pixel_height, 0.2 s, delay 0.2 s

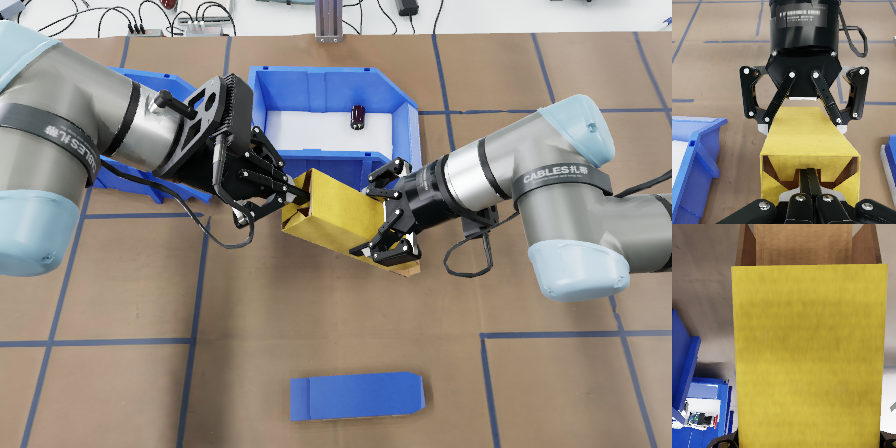R 28 580 276, -70 71 -1, 2 0 -100, 68. L -46 487 275, 71 70 2, 3 0 -100, 1. Camera 771, 0 90 44, 100 0 0

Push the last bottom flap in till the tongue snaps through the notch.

R355229191500500500481 L284192298499500500501
